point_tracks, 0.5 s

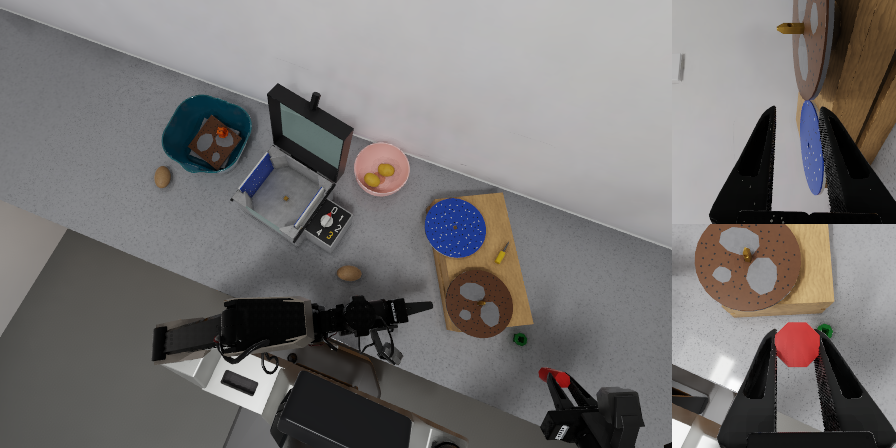R 383 268 580, -3 -52 86, 100 -4 0, 24. L 194 179 738, 98 -12 16, -12 28 95, 28. Camera 907, 0 -24 -97
0: (609.5, 457.6, 0.477)
1: (546.5, 380.7, 0.580)
2: (572.1, 379.5, 0.580)
10: (371.7, 314.8, 0.719)
11: (420.7, 306.5, 0.761)
12: (429.0, 305.5, 0.715)

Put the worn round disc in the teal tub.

0: (611.4, 459.5, 0.476)
1: (549.8, 381.9, 0.579)
2: (571.7, 380.9, 0.579)
10: (375.4, 316.9, 0.722)
11: (424.3, 309.9, 0.763)
12: (432.8, 309.5, 0.717)
